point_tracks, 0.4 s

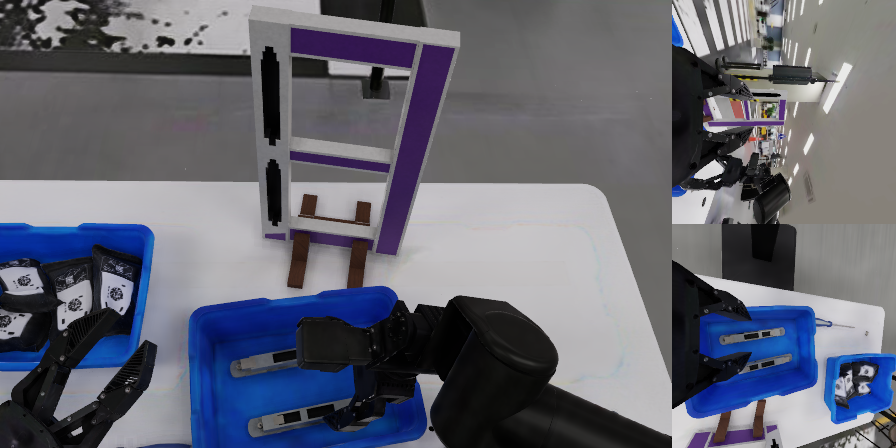R -6 225 812, -45 45 77, -6 -88 48, 59. L -211 110 618, 61 -76 25, 79 54 -30, 50. Camera 918, 6 -56 -83
0: (376.8, 369.0, 0.720)
1: (333.5, 424.1, 0.793)
2: (330.1, 364.0, 0.831)
10: (41.8, 432.5, 0.588)
11: (152.2, 353.9, 0.607)
12: (104.3, 312.7, 0.628)

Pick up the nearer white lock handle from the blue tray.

0: (348.3, 363.5, 0.761)
1: (325.7, 426.2, 0.831)
2: (314.2, 371.7, 0.872)
10: (42.1, 433.1, 0.589)
11: (152.1, 354.3, 0.608)
12: (104.8, 313.7, 0.629)
